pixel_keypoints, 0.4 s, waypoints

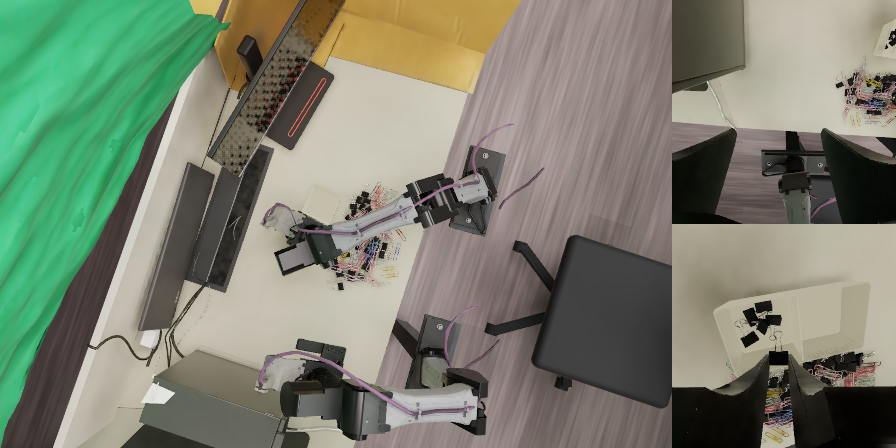R -51 15 1390, -26 -31 91, 50 -85 -15, 19. L -41 301 1134, -44 -5 89, 25 -97 6, 87. Camera 1461, 0 -6 -100

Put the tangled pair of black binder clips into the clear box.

R491532503476513502482499502 L507747500487679500474759500
